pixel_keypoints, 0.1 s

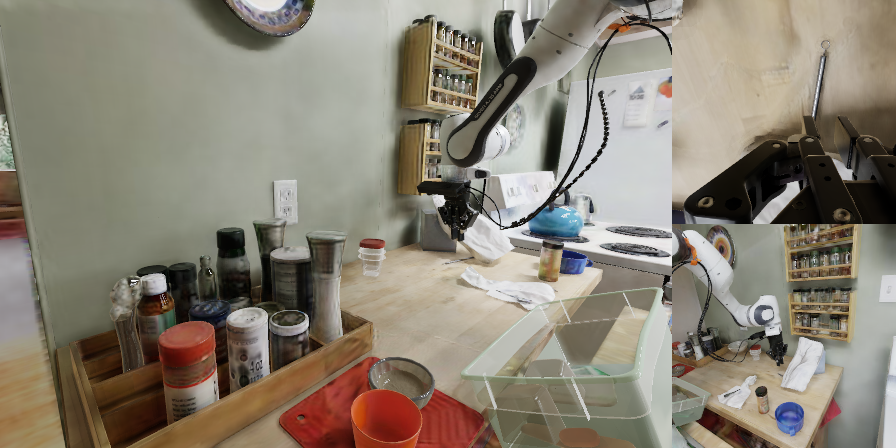R 366 36 981, 11 96 25, -48 -17 86, 20. Camera 310, 1 -98 -19

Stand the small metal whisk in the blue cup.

R619462504627521500614517509
